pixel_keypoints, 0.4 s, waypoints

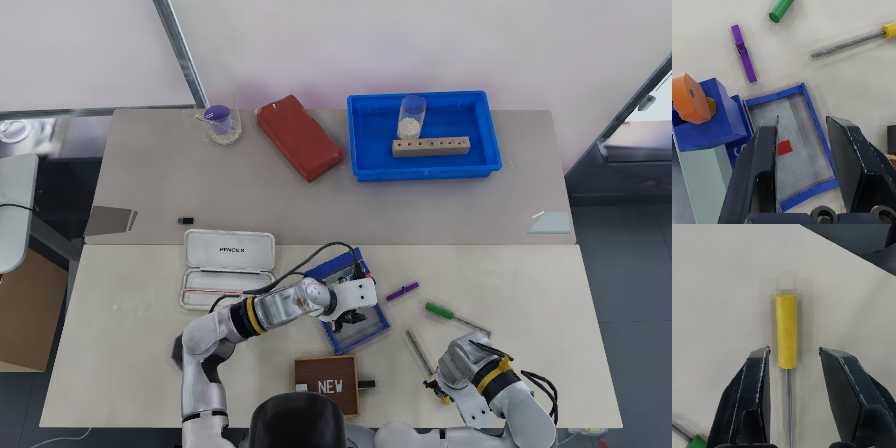R 217 321 922, 6 53 85, -90 39 -18, 26. L 55 167 915, 63 25 73, 13 90 -42, 26. Camera 1039, 0 -42 -91

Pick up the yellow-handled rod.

R613725556615739550594757549 L488616500530644501526613499
